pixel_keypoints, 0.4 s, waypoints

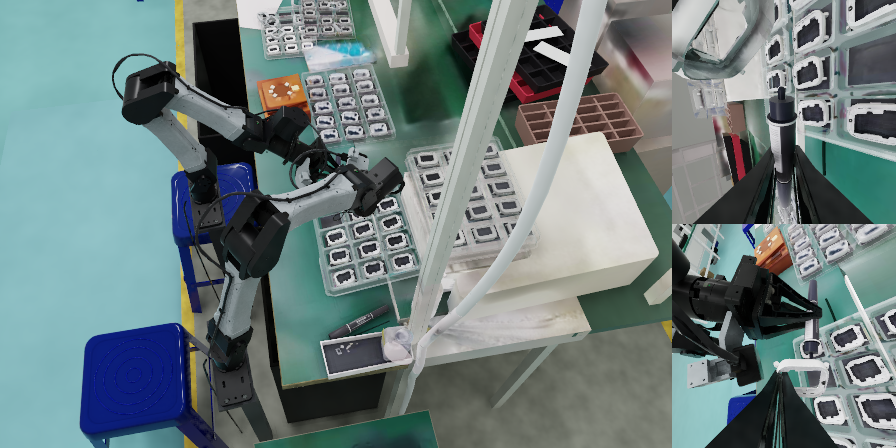R -14 -84 1308, -38 -22 90, 86 26 43, 4. L 0 -130 1398, 82 39 41, -56 51 65, 19. Camera 1204, 0 -55 -84

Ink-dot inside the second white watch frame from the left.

R516463510491448510498451507 L459393500498428496501421504
